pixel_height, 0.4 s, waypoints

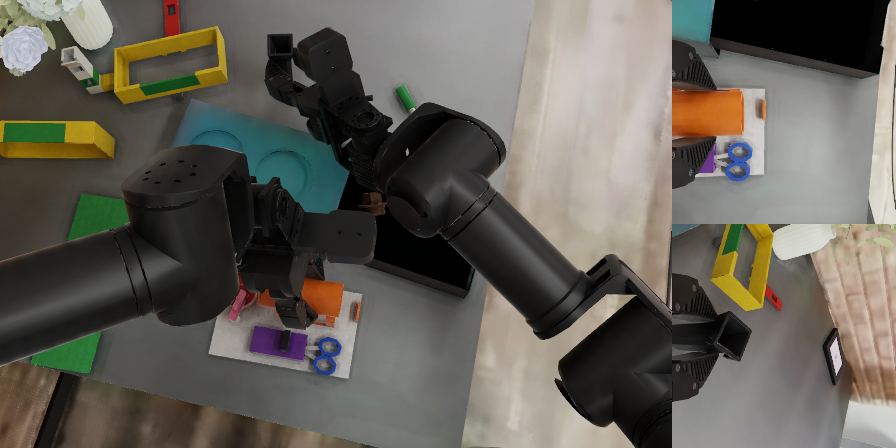R -70 815 504, -48 50 72, 84 2 54, 30. L -34 821 177, 20 98 -8, -17 -5 -98, 43. Camera 901, 0 95 31, 100 0 0

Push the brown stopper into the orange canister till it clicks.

R277042114471534538483 L309295080500500500488
